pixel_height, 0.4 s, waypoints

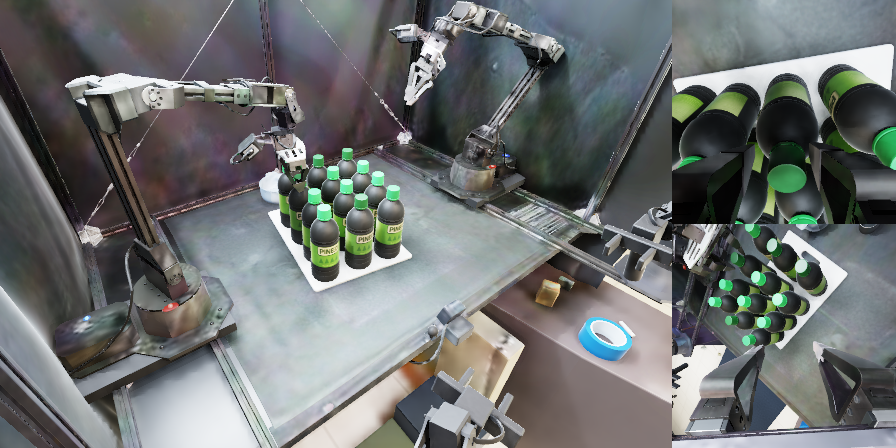R 182 258 885, -52 82 -25, 29 44 85, 56. L -94 419 747, 8 100 0, -29 2 96, 45. Camera 604, 0 59 81, 100 0 0

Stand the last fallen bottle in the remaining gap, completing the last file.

R409099346500500500499 L290168233500501502501
